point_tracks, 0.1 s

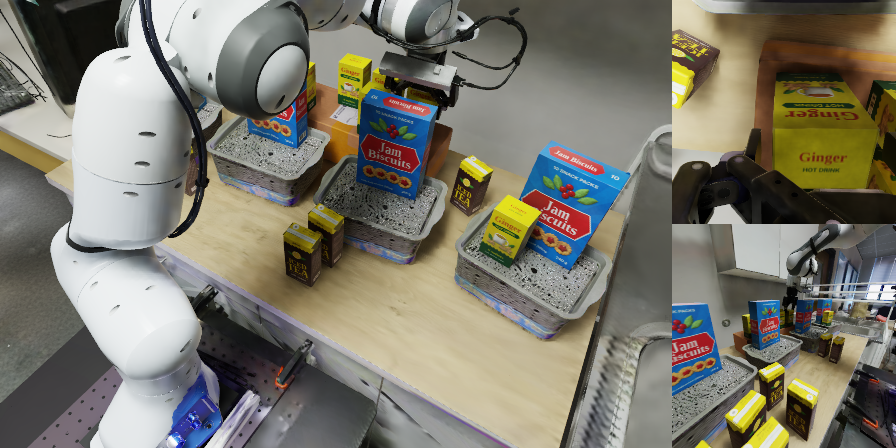R 175 -242 1024, 2 59 81, -90 -34 27, 88. Camera 790, 2 -68 -73
0: (424.6, 63.8, 0.927)
1: (441.6, 118.8, 1.010)
2: (394.1, 104.8, 1.039)

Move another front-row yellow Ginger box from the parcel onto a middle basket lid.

0: (425.1, 66.0, 0.932)
1: (433.6, 117.3, 1.021)
2: (403.7, 108.8, 1.039)
